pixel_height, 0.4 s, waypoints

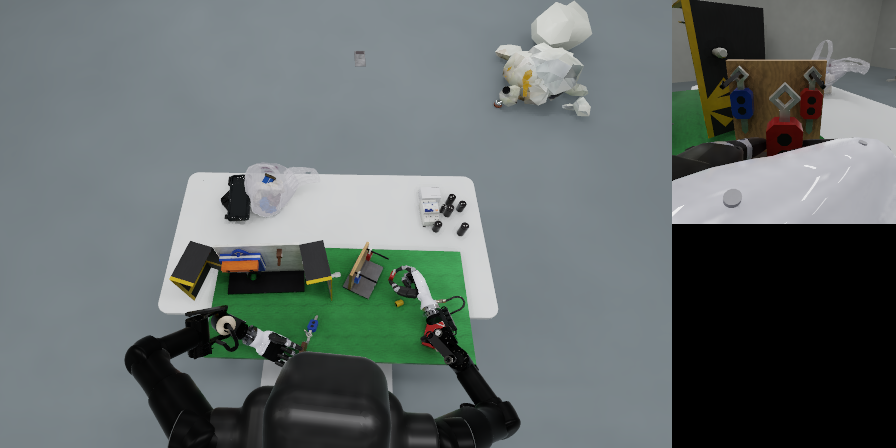R 198 1154 419, -89 1 45, 45 0 89, 27, tips -56 113 185, -63 165 203, -63 120 151, -83 124 141, -103 129 132. L -93 1166 190, 97 -24 -8, 24 97 -2, 29, tips 36 113 188, 38 178 198, 43 126 147, 64 131 139, 85 135 132. Camera 1286, 1 88 47, 100 -1 0

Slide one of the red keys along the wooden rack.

R393269132500500500473t500500500i500500500 L302349120500500500471t500500500i500500500m500500500
